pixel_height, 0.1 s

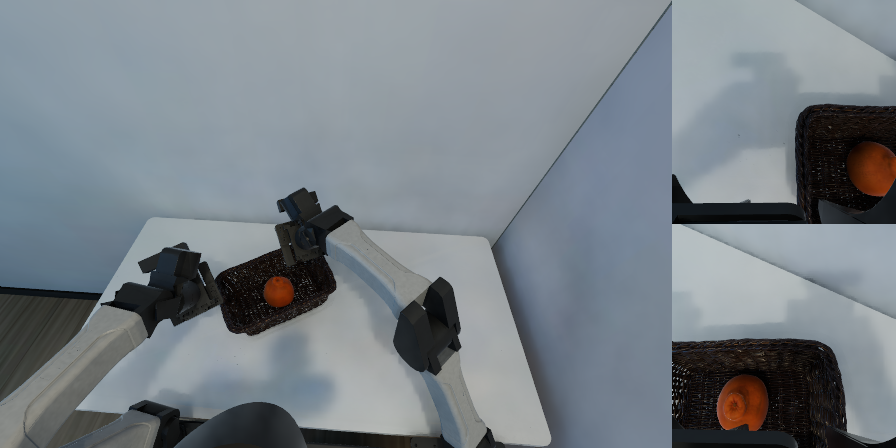R -72 672 450, -30 83 48, 90 8 43, 69. L -296 687 321, -14 82 56, 88 -15 44, 62. Camera 834, 1 76 65, 100 -2 0

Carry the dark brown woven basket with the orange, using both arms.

R314260151497497503494 L206307147500500500500
